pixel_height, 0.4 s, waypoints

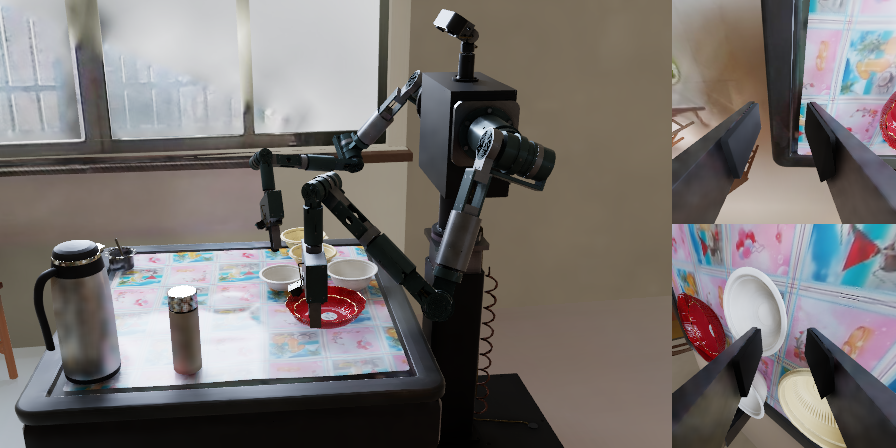R -181 794 1980, 14 86 -49, -25 51 82, 36. L -46 713 1364, 0 100 0, -10 0 99, 35. Camera 889, 0 34 94, 100 0 0

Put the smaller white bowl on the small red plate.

R275247091500500500501 L315321167500500499501
